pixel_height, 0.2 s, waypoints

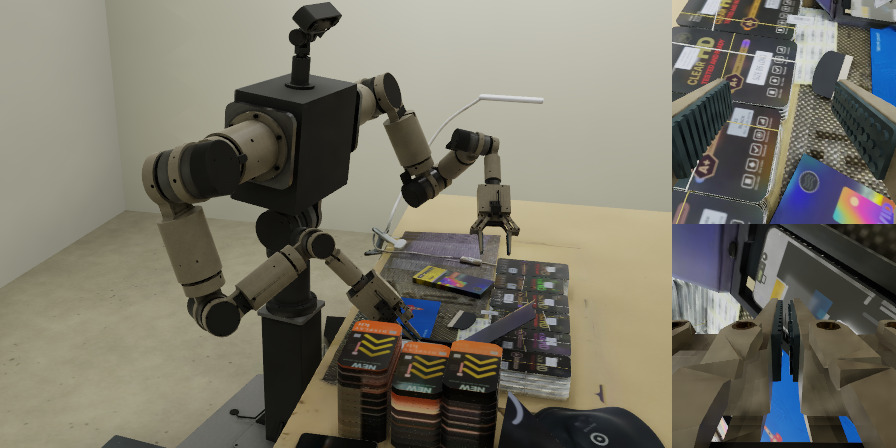R 174 829 1545, 66 74 13, -73 67 -14, 3. L 399 730 1802, -7 67 -74, -100 -1 8, 60. Base. Camera 871, 0 34 94, 100 0 0

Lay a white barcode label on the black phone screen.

R414335043500500500512 L497254139497497502499 B500500500
